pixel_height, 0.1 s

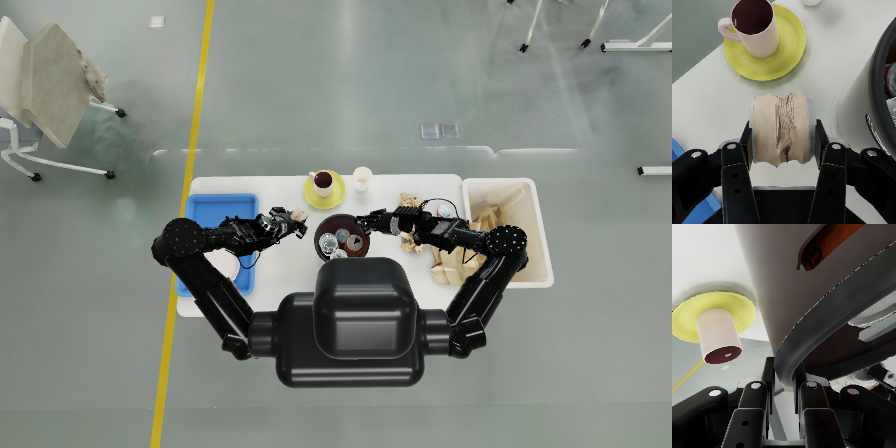R 80 1129 362, -71 64 29, -62 -36 -70, 15. L -133 1120 366, 28 84 46, 77 9 -63, 49. Camera 1375, 0 96 29, 100 0 0

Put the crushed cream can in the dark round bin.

R359220246500500500496 L312215303503533505458
